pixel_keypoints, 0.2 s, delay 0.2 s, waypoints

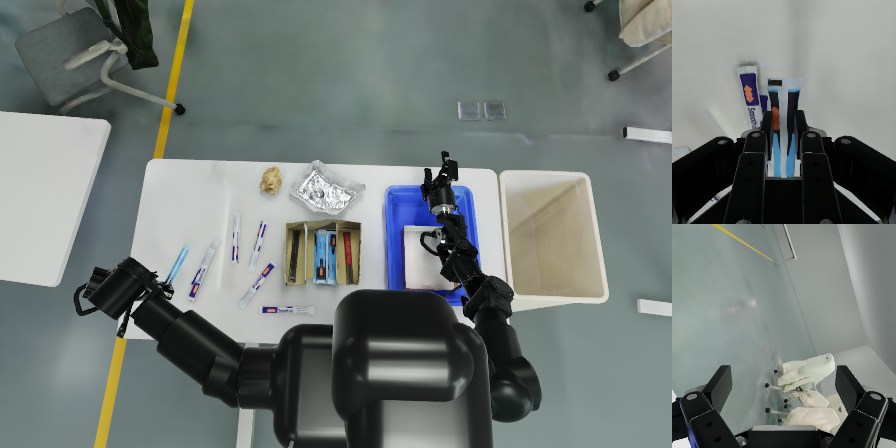R 292 -186 1255, -2 -90 43, 36 -41 -84, 87. L -491 179 1231, 6 14 99, -93 -36 11, 20. Camera 1351, 0 -30 -95

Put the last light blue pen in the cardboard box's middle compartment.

L315591501333589500338593502
